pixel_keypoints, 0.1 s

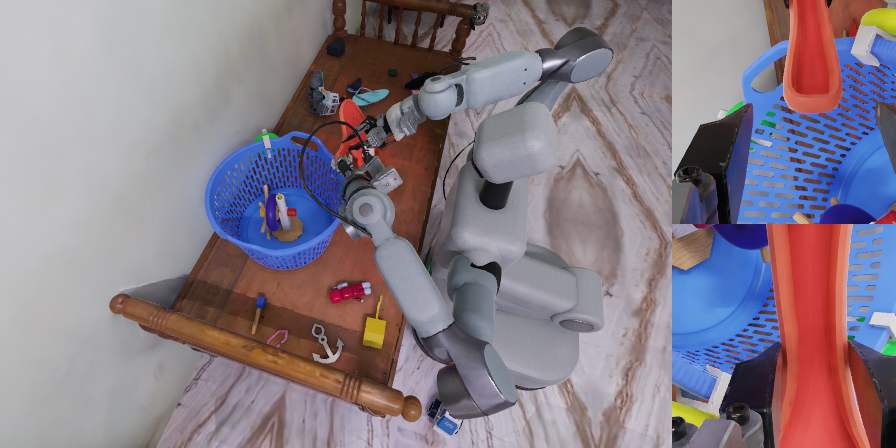R 34 -241 1035, -77 26 59, -58 -68 -46, 27. L 25 -161 923, -15 -48 87, 57 67 47, 48. Camera 1180, 0 -51 -86

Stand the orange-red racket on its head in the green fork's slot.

R544358500513386494509379505 L516435510514424506502399511
